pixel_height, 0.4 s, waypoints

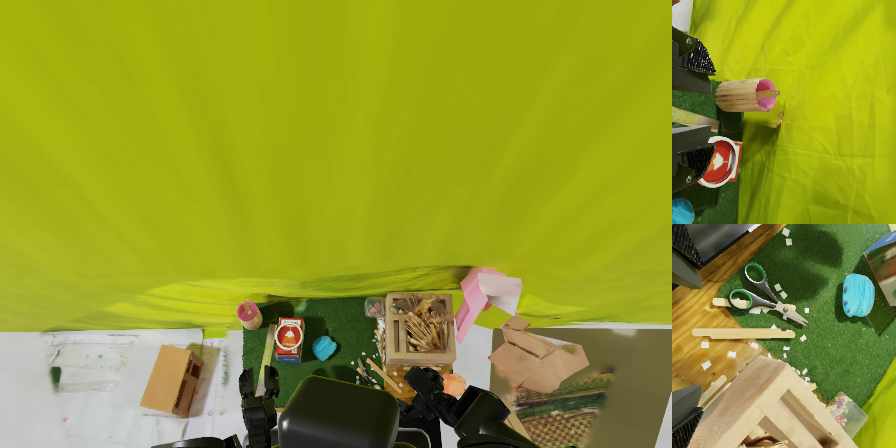R 216 1515 174, -37 86 36, 68 -1 73, 82. L -192 1408 202, -13 47 87, 99 0 15, 30. Camera 1600, 1 91 41, 100 -1 0

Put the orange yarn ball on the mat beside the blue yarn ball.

R461388082494472490501 L259371192500500500501
